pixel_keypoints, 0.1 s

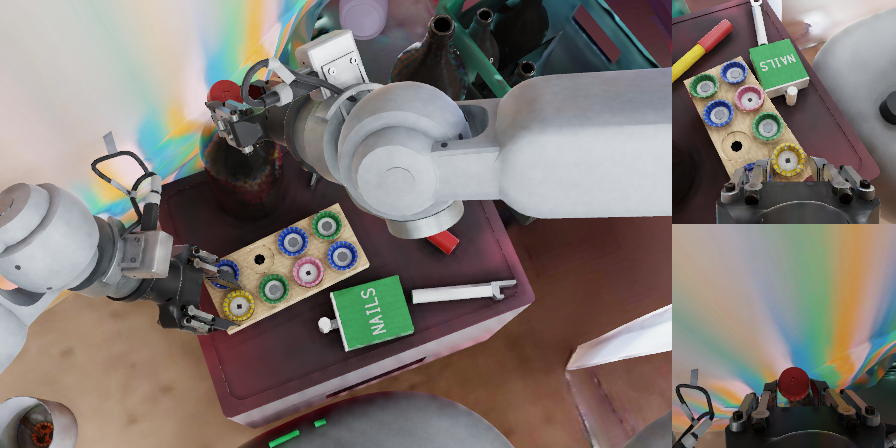R -108 -125 834, -54 -25 81, 79 -48 38, 36. L -120 97 999, 49 28 82, -7 96 -29, 42. Camera 1389, 0 -27 -96

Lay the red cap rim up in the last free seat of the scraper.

R452336490383316499400304483 L333584491398655492402583491
